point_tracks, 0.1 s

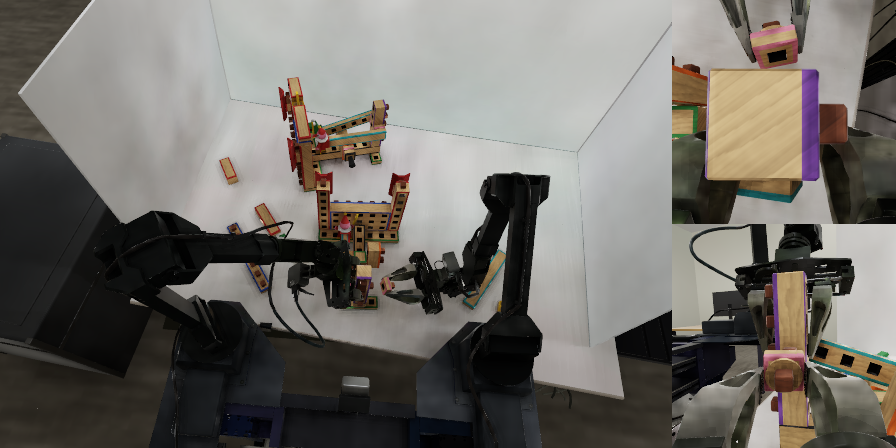R 124 145 930, -96 4 -27, -18 -83 52, 30. L 52 145 917, 48 44 76, -1 87 -49, 43. Camera 996, 1 -50 -87
0: (435.5, 281.9, 0.962)
1: (391.9, 296.3, 0.917)
2: (386.5, 276.4, 0.943)
10: (333.3, 268.9, 0.826)
11: (358.8, 300.7, 0.902)
12: (358.4, 274.6, 0.933)

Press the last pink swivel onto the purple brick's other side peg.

0: (434.6, 280.7, 0.964)
1: (388.9, 288.2, 0.929)
2: (387.0, 280.2, 0.939)
10: (334.2, 268.9, 0.827)
11: (359.7, 291.5, 0.913)
12: (359.5, 283.2, 0.923)
